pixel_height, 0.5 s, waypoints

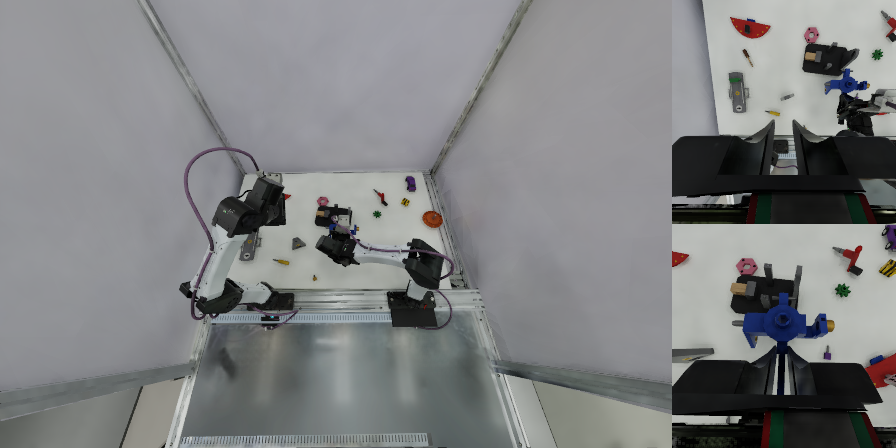R 8 845 409, 5 49 87, 100 -2 -5, 16. L -212 609 371, -2 75 66, 100 3 -1, 26. Camera 970, -2 87 49, 100 2 0

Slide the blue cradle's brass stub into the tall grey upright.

R357237155505502501484 L296209332493504498505
